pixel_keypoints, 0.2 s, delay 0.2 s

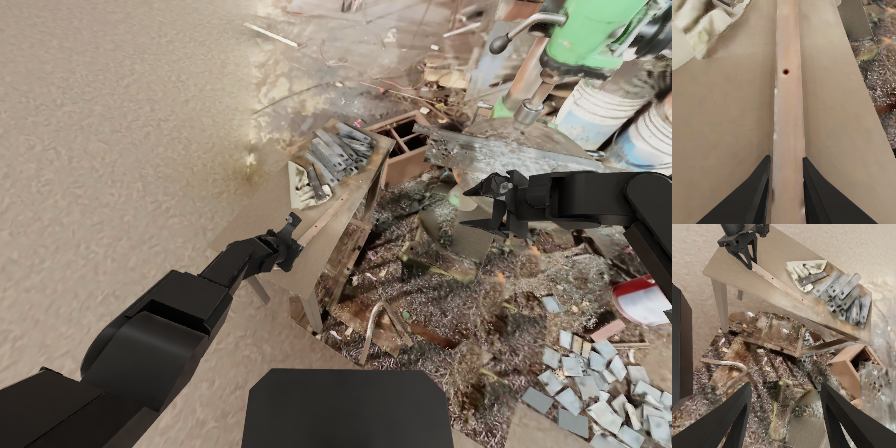R 247 -29 557, -59 3 81, 18 -97 17, 54. L -106 61 816, 42 -5 91, 78 54 -32, 23. Base. Camera 749, -1 -51 -86

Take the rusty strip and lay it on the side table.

R705469500629508499634447501 L435541506463534510458529501 B500500500
